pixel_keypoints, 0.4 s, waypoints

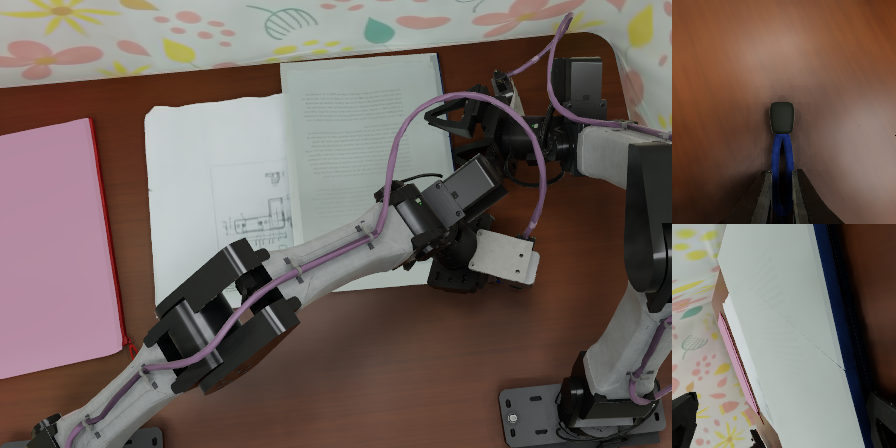R 148 -117 1033, -85 -8 52, 43 46 78, 89. L 203 66 1021, 57 39 72, -29 92 -28, 10. Camera 1018, 0 -25 -97

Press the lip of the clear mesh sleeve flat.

R683377496581339498611411499 L609522500650584501653563499
